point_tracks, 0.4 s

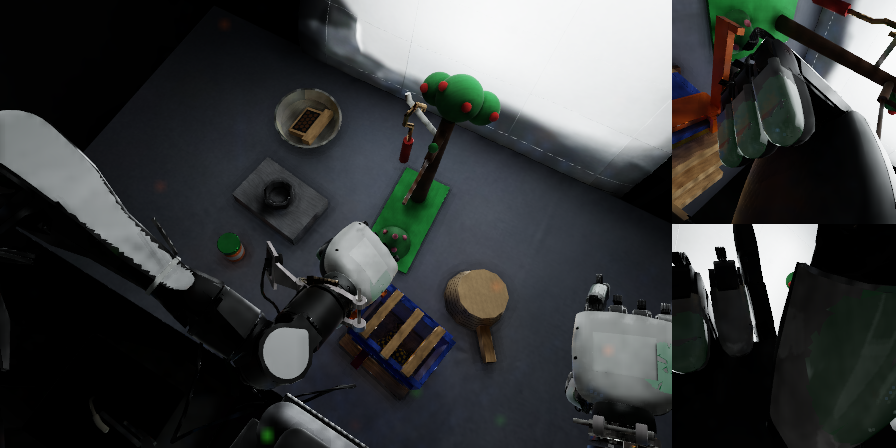R 317 135 530, 3 -12 99, -18 98 12, 89, tips 30 129 74, 31 14 82, 22 75 8, 38 73 -4, 53 71 -16. L 15 93 661, 12 46 88, 66 -70 27, 83, tips 22 -126 81, 23 -19 85, 19 -74 16, 36 -73 4, 52 -73 -8. Camera 740, 0 -37 -93
0: (669.6, 382.5, 0.411)
1: (608.9, 292.4, 0.524)
2: (586.2, 377.5, 0.537)
3: (0.030, 0.129, 0.074)
4: (0.031, 0.014, 0.082)
5: (0.022, 0.075, 0.008)
6: (0.038, 0.073, -0.004)
7: (0.053, 0.071, -0.016)
10: (336.0, 253.5, 0.555)
11: (367.5, 260.5, 0.675)
12: (323.2, 311.1, 0.647)
13: (0.022, -0.126, 0.081)
14: (0.023, -0.019, 0.085)
15: (0.019, -0.074, 0.016)
16: (0.036, -0.073, 0.004)
17: (0.052, -0.073, -0.008)

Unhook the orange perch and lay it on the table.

0: (669.7, 382.5, 0.411)
1: (609.6, 290.1, 0.523)
2: (585.7, 379.7, 0.537)
10: (336.3, 247.8, 0.534)
11: (365.3, 260.3, 0.651)
12: (327.0, 303.8, 0.627)
